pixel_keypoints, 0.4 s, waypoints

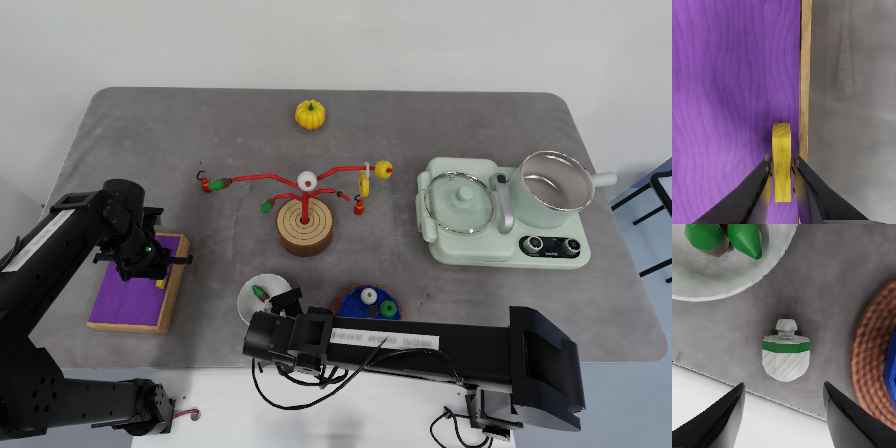R -54 227 675, -11 29 95, 92 -32 21, 46. L -353 101 722, -4 47 88, 100 6 1, 10. Camera 770, 4 -46 -89

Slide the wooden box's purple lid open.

R475681500456689501491667501 L297539500330576500319575500
